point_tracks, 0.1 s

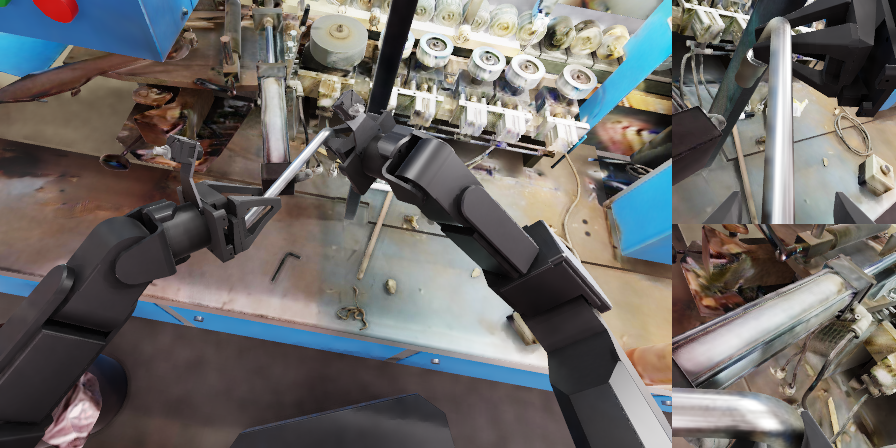R -7 -128 541, -68 -39 62, 59 -79 16, 16. L -96 -32 476, 73 -36 58, 68 35 -64, 41. Camera 766, 9 -44 -89
0: (393.5, 161.0, 0.466)
1: (324.0, 147.9, 0.538)
2: (338.2, 130.1, 0.544)
10: (173.8, 233.6, 0.407)
11: (277.1, 207.4, 0.457)
12: (251.6, 193.1, 0.496)

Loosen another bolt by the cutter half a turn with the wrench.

0: (393.9, 161.2, 0.465)
1: (326.9, 143.7, 0.537)
2: (334.9, 133.7, 0.540)
10: (171.9, 225.9, 0.400)
11: (277.1, 208.1, 0.457)
12: (250.1, 192.1, 0.495)
